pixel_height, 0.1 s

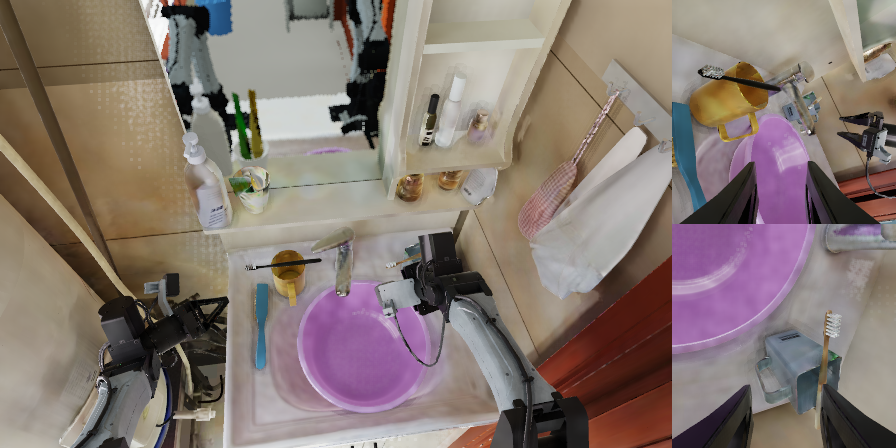R 173 790 450, -11 84 53, -32 -54 78, 42. L -234 761 389, 71 22 67, 51 -81 -29, 31. Camera 958, 0 79 61, 100 0 0

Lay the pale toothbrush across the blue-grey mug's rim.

R415284175502500500501 L219303197500500500499
